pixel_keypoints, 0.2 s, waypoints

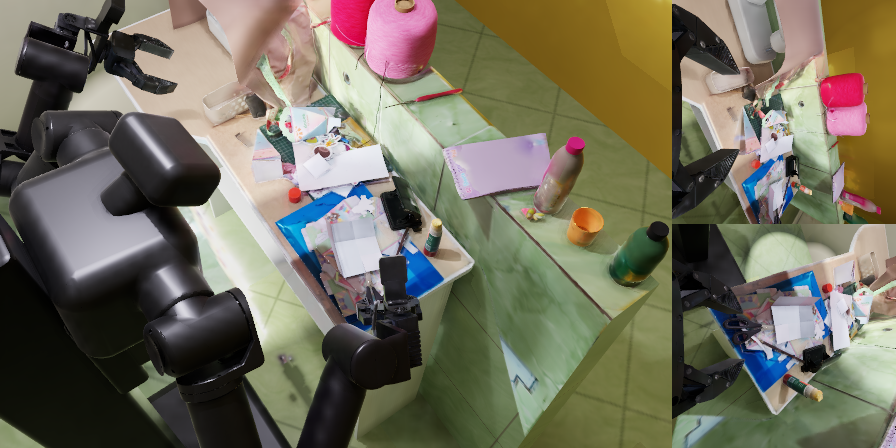R 98 159 1292, -4 -11 99, 100 -9 3, 70. L -352 -339 1433, 81 17 57, 21 82 -54, 103. Camera 1265, 0 -54 -84

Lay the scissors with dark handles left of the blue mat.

R555622513523611510562600514
